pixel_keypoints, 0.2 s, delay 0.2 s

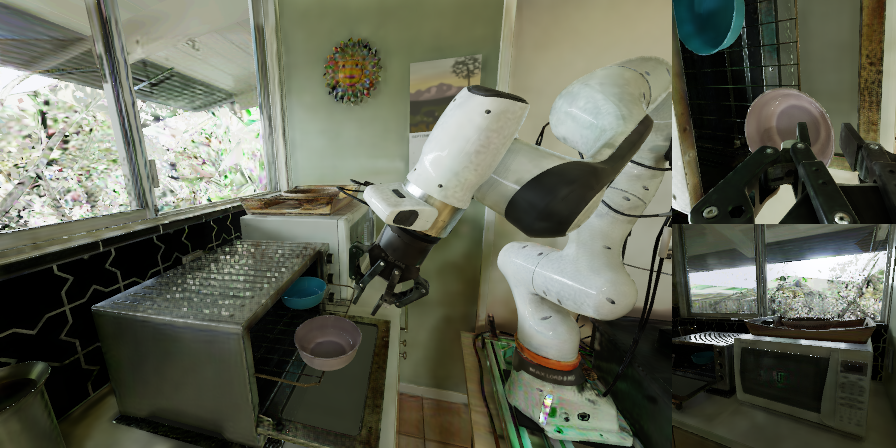R 53 133 445, -38 81 44, 85 50 -19, 32. Camera 476, -4 -97 -22

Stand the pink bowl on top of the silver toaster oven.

R545550509509638468541657465
